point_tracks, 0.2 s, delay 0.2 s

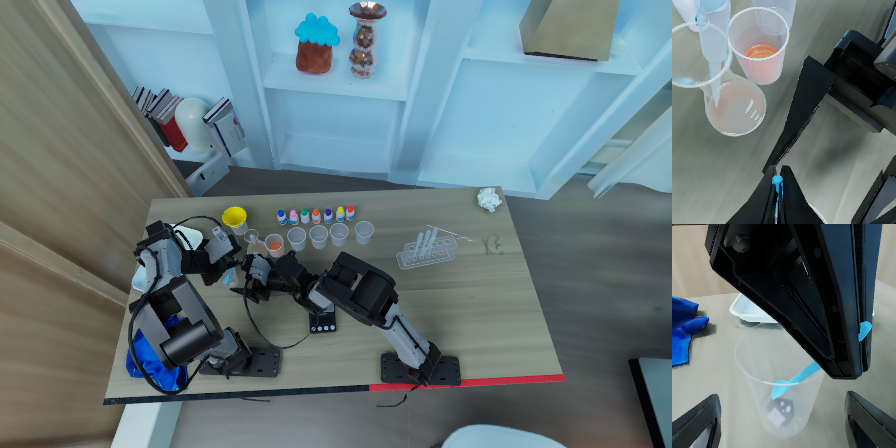R -264 144 970, -97 -5 24, 16 -87 47, 71. L -273 102 950, 56 9 82, 51 74 -43, 4. Camera 987, 1 -47 -88
0: (280.1, 280.9, 0.941)
1: (234.2, 293.2, 0.948)
2: (243.8, 261.6, 0.991)
10: (193.5, 262.2, 0.851)
11: (235.4, 265.9, 0.945)
12: (231.9, 258.8, 0.955)

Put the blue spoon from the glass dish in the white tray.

0: (278.1, 280.2, 0.943)
1: (232.2, 292.7, 0.950)
2: (241.9, 261.1, 0.993)
10: (183.5, 271.1, 0.846)
11: (226.3, 261.3, 0.941)
12: (221.6, 256.8, 0.949)
